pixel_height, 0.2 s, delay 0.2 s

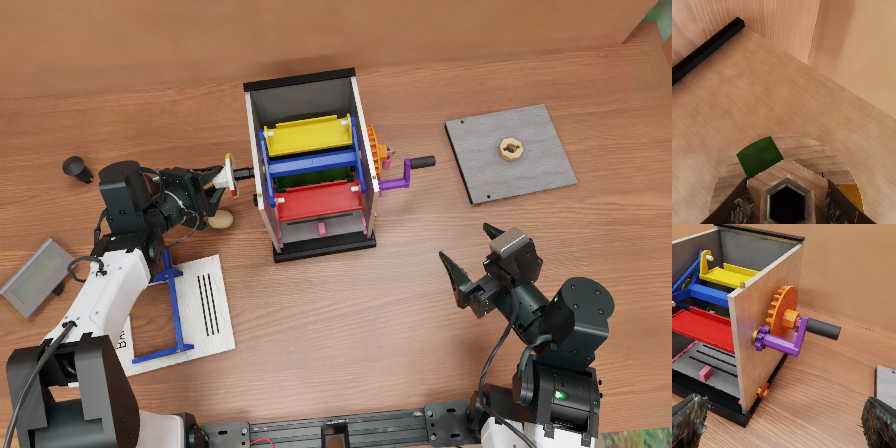R 183 677 210, -49 28 82, 85 -6 53, 69. L -214 786 367, 53 47 70, -11 -78 61, 32. Camera 947, -1 94 34, 100 1 0

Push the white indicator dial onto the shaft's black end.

R468245271500500500501 L230178163499501499496
